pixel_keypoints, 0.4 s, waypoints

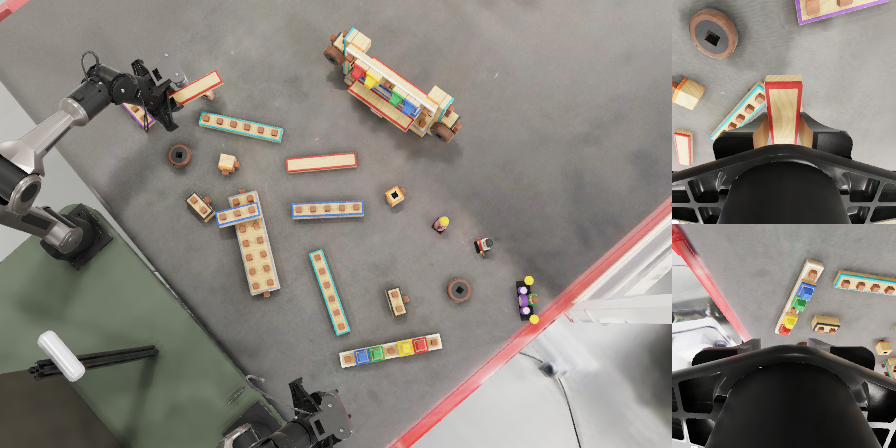R 2 342 1249, 49 -16 86, -48 -87 11, 44. L -351 -267 1440, 31 -4 95, -49 -87 12, 31. Camera 1498, 0 -14 -99

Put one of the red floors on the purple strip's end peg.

R468814500511797500492747500 L270332521298330519308349520
